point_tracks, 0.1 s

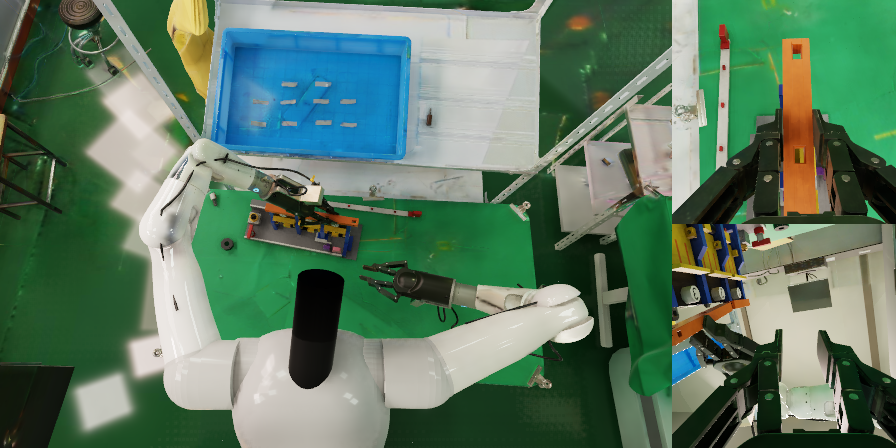R 83 137 1119, -93 -17 34, -32 83 -45, 27. L -7 -17 1188, 72 34 60, -20 94 -29, 22. Camera 1347, 1 -30 -95
0: (407.9, 282.2, 1.079)
1: (367.9, 265.5, 1.130)
2: (363.2, 280.4, 1.109)
10: (302.3, 203.2, 1.116)
11: (332.2, 224.8, 1.182)
12: (334.9, 211.6, 1.194)

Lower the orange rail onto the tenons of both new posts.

0: (408.0, 282.3, 1.079)
1: (367.9, 265.5, 1.130)
2: (363.2, 280.5, 1.109)
10: (301.9, 203.3, 1.118)
11: (332.4, 221.3, 1.188)
12: (333.7, 215.0, 1.193)
